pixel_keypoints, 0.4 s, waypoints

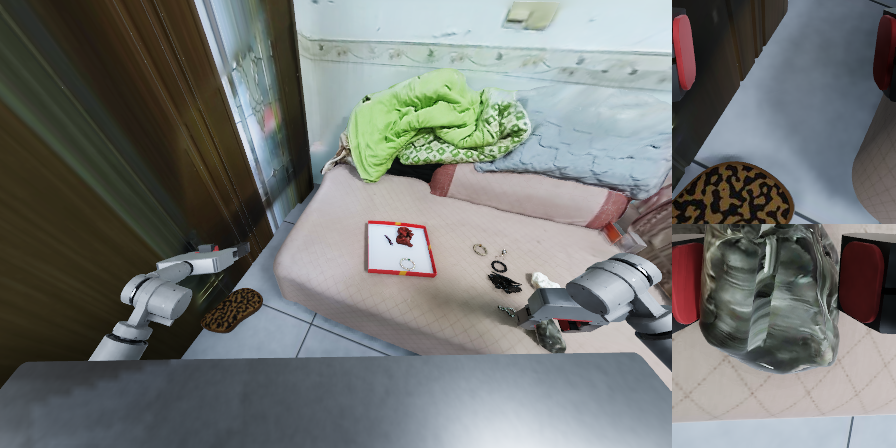R 689 329 745, 37 55 75, 92 -7 -40, 48. L -430 99 931, -2 -9 100, 100 -5 1, 106. Base. Camera 805, 0 -69 -72

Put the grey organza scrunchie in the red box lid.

R724637500703649492718651508 L380546500411535500380537500 B500500500
